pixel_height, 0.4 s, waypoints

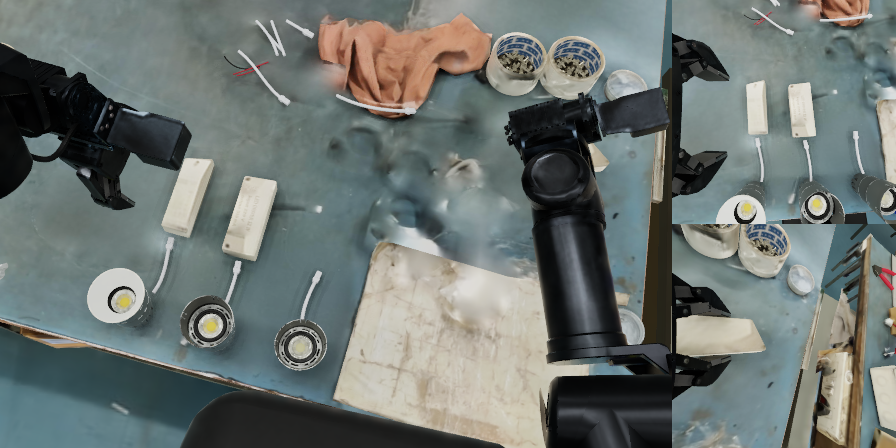R 374 781 427, 46 86 23, 14 19 -97, 47. L -242 693 353, 16 98 8, -31 13 -94, 84. Camera 847, 2 93 37, 100 -2 0

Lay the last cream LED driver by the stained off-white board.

R478184065501446499454 L139171154500500500501
